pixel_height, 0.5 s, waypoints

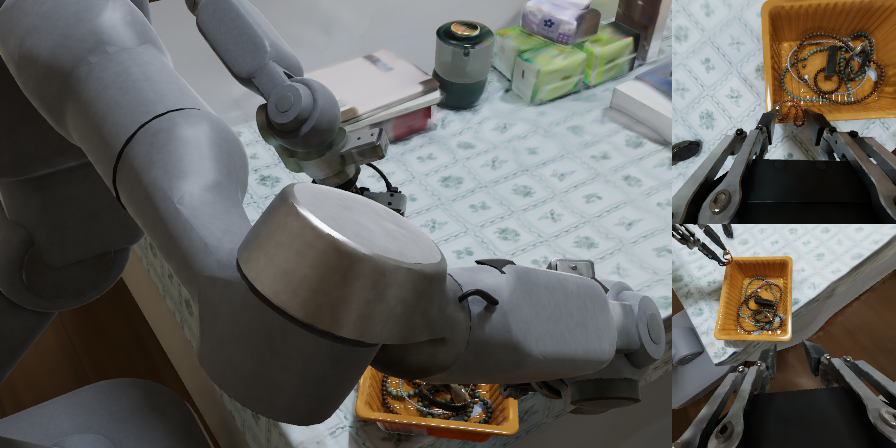R 229 784 647, 1 87 50, 100 -1 -1, 40. L 77 861 926, 41 91 -8, -21 0 -98, 40. Camera 957, 0 63 77, 100 0 0

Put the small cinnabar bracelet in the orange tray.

R527392173500500500501 L410336044499507500460
